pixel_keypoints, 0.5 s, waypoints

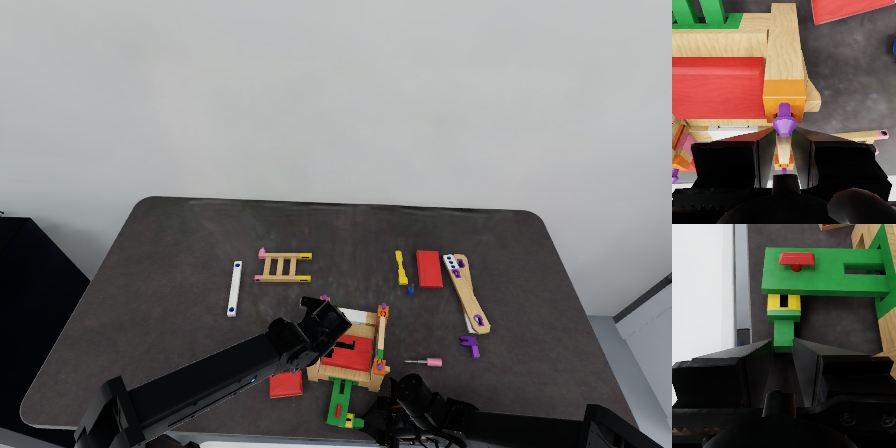R 60 438 773, -71 39 59, 14 -74 66, 16. L -43 254 796, 6 18 98, -99 -13 9, 12. Camera 886, 2 -66 -75

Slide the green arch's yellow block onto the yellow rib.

R570792501525804508526789494 L473679501476665500484667502
